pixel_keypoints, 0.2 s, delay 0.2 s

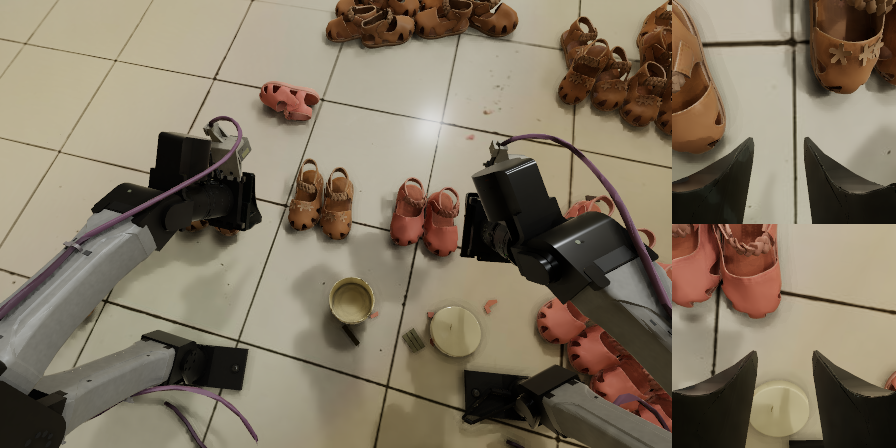R 246 28 586, 11 -17 98, 99 6 -10, 41. L -170 -19 665, 35 -14 93, 93 19 -32, 37. Camera 707, -5 -34 -94

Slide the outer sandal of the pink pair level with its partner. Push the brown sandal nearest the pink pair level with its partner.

R629599594605553569626557573 L416508484453500502437498486
